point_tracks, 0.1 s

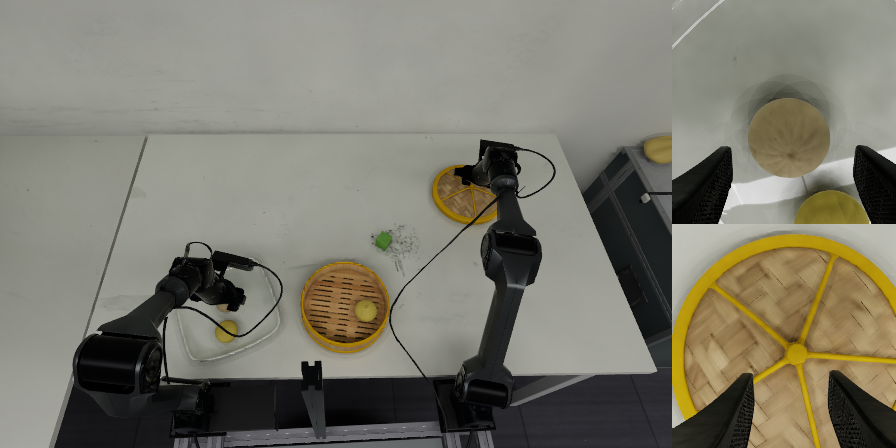R 394 -122 1141, 7 12 99, 98 15 -9, 40. L -276 186 981, 2 43 90, 97 22 -12, 68. Camera 987, 1 -54 -84
0: (487.2, 170.6, 1.022)
1: (463.8, 179.7, 1.143)
2: (485.2, 182.7, 1.138)
10: (208.3, 285.7, 0.873)
11: (240.0, 304.7, 0.975)
12: (206.5, 295.8, 0.986)

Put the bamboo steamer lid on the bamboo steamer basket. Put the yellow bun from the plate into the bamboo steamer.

10: (202.2, 302.0, 0.817)
11: (238.0, 320.3, 0.919)
12: (199.3, 310.6, 0.930)
